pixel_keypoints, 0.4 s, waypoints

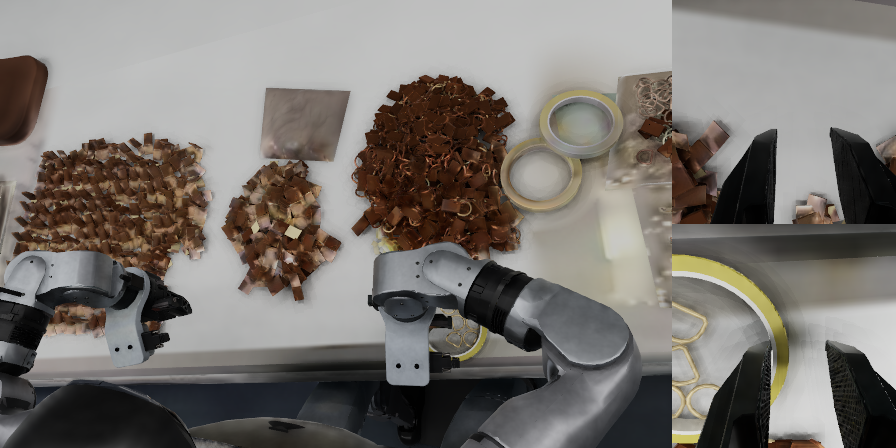R 103 137 684, 19 45 87, -98 3 20, 24. L -228 131 744, 38 39 84, -92 24 30, 24. Camera 705, -36 -25 -90

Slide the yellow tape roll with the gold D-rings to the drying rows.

R549612514573656513544655511 L282601500331640499354631501
